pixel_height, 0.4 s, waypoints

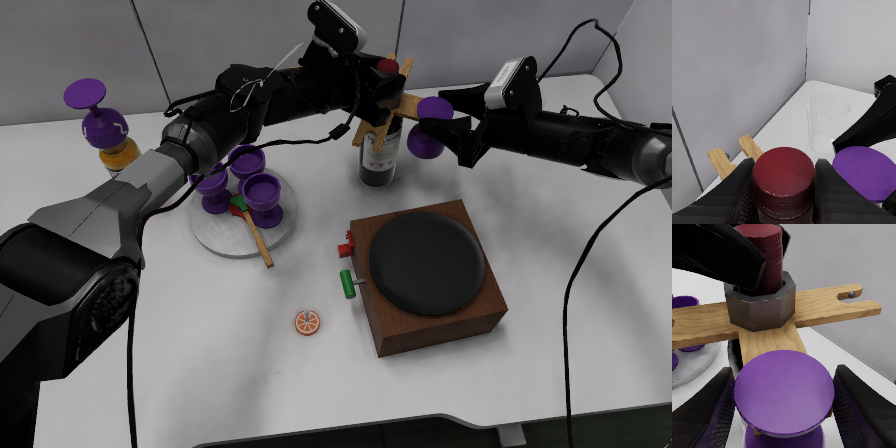R 138 514 482, -82 28 50, 52 0 85, 49. L 66 470 508, 76 34 55, 59 0 -81, 30. Camera 694, 0 86 51, 100 0 0

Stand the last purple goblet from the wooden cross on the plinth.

R455117181500500499490 L388075224500500500492
